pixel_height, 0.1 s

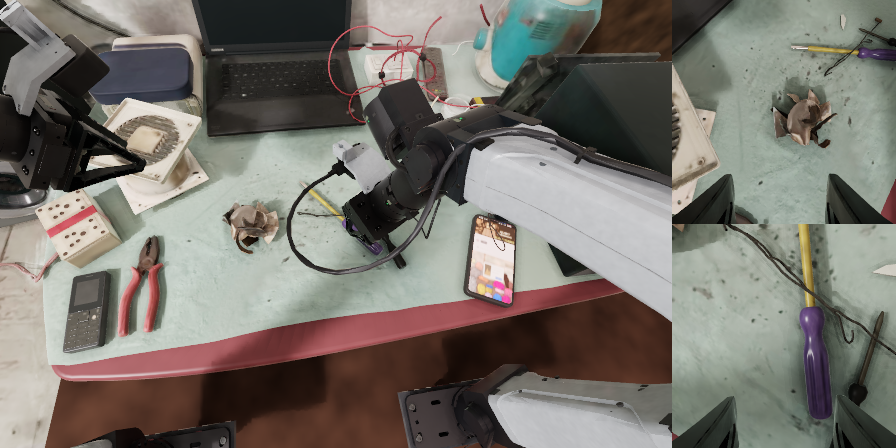R 72 432 231, -26 95 17, 76 10 64, 48. L -231 293 237, 51 76 40, 72 -13 -68, 45. Camera 533, 6 89 46, 100 -6 0

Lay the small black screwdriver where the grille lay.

R384226103499512493495 L128174226495504511495
